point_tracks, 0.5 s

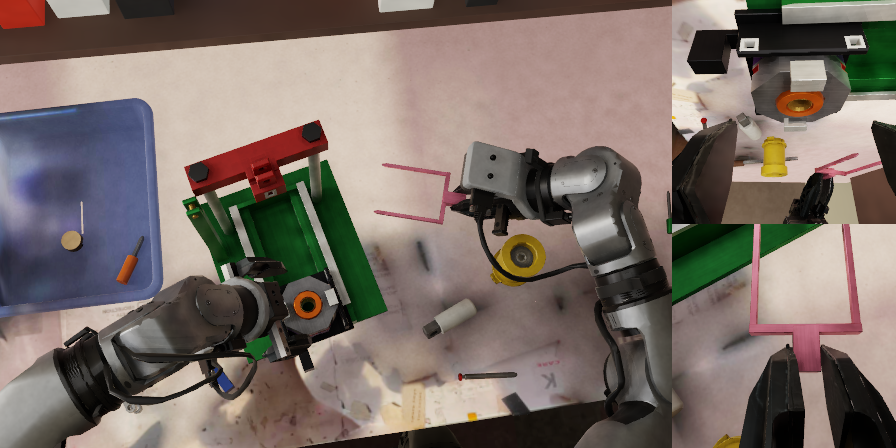R 143 -28 860, -66 8 75, 18 -95 26, 14. L -47 88 810, 46 5 89, -35 -91 23, 74. Camera 899, 0 -27 -96
0: (553.0, 187.9, 0.770)
1: (459.2, 213.7, 0.856)
2: (463.3, 186.0, 0.864)
10: (226.6, 312.0, 0.704)
11: (277.9, 265.6, 0.821)
12: (307.1, 347.5, 0.799)

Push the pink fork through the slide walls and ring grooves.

0: (535.9, 207.2, 0.789)
1: (450.7, 257.1, 0.862)
2: (445.0, 240.9, 0.867)
10: (226.7, 312.0, 0.704)
11: (277.9, 265.5, 0.821)
12: (307.1, 347.7, 0.799)
